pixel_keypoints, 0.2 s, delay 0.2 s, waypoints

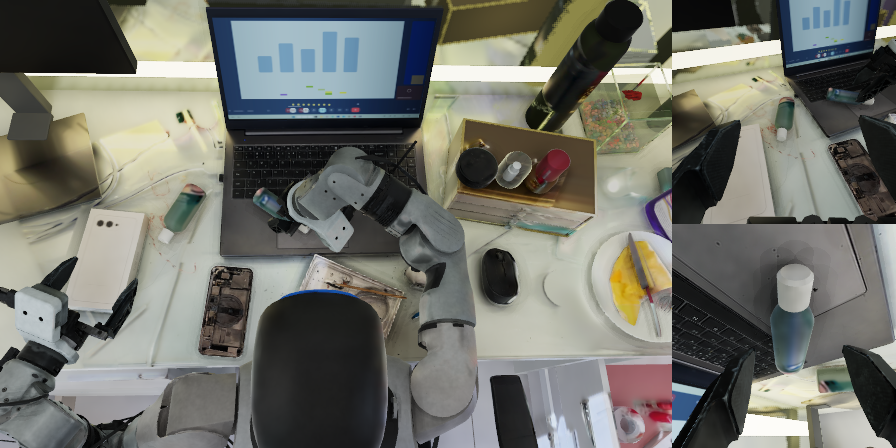R -82 -23 839, -38 10 92, -57 76 -32, 60. L -303 67 663, 33 -76 56, 94 33 -10, 82. Camera 839, 4 -35 -94

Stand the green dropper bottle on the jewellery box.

R473469533462461526438503533 L208702500303597500233557500
